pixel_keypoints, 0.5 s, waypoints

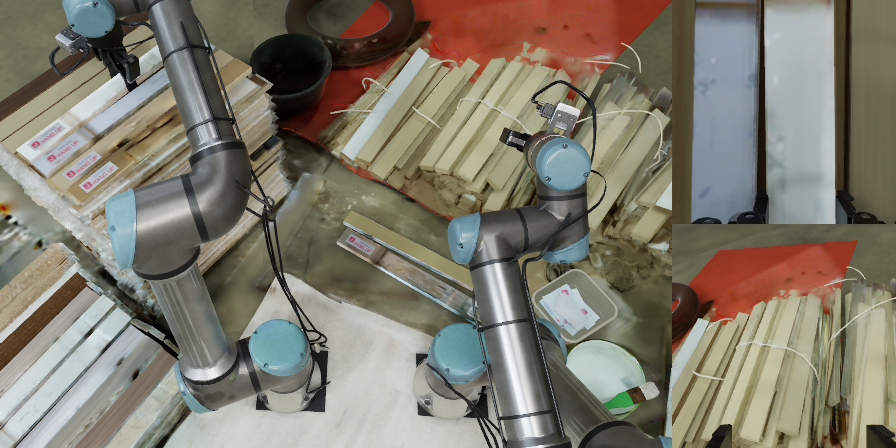R 393 -154 1244, 17 -21 96, 92 37 -8, 88. L -447 -304 1332, 2 54 84, -77 -52 36, 45. Camera 1418, -2 -54 -84

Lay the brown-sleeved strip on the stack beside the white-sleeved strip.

L270213493277269496302295492
